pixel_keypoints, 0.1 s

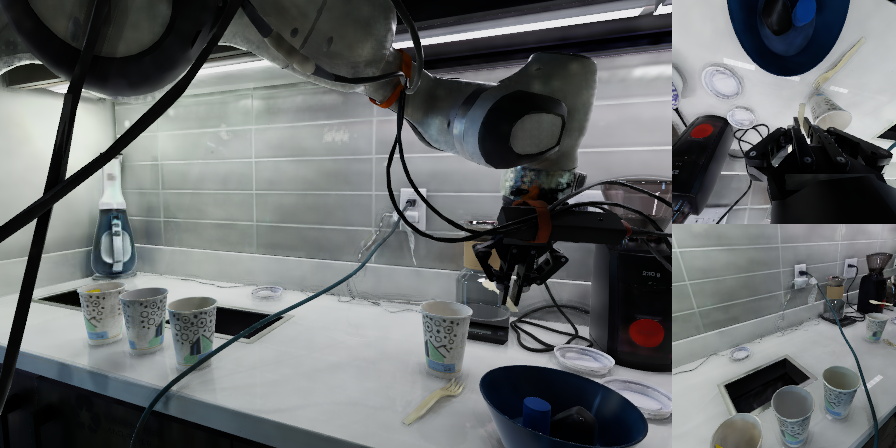R 273 113 593, 0 91 42, -99 -6 13, 10. Camera 327, 0 -99 -10

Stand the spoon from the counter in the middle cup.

R685504500677608501663606500
